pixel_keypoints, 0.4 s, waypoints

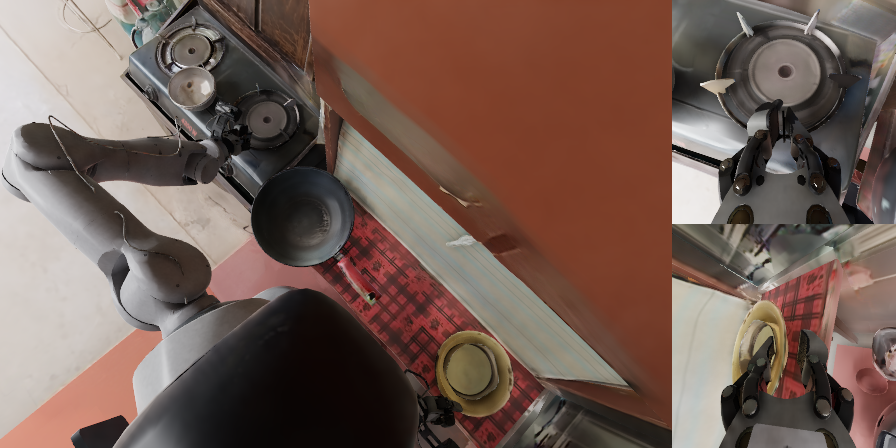R 320 501 835, 91 24 35, -39 76 52, 33. L -282 -288 1002, 35 -54 77, 90 43 -11, 3. Camera 1000, 0 -24 -97

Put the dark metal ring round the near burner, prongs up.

R581792460626785459612801465 L392392519416375519413373518
